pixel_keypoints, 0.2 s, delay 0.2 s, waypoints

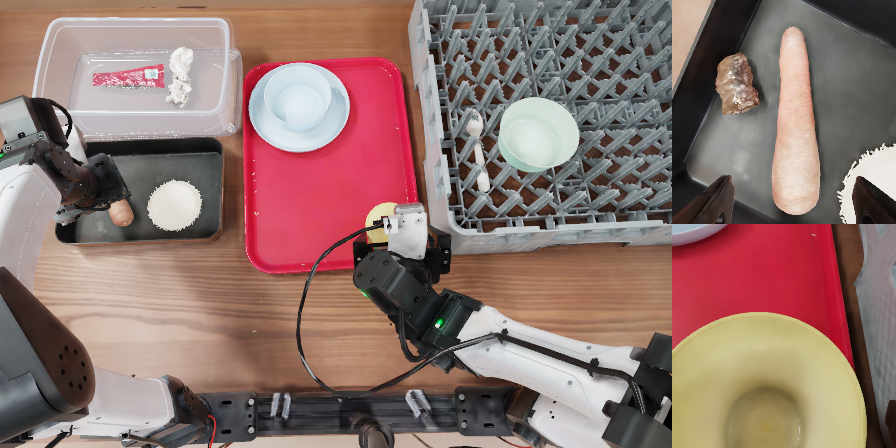R 96 14 745, -4 -60 80, 100 -9 -2, 96. L -378 -49 750, -18 3 98, 87 -46 17, 58. Camera 783, 0 -30 -95

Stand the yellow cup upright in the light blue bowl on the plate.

R567583491530509490576503494 L217444423279432437219472433
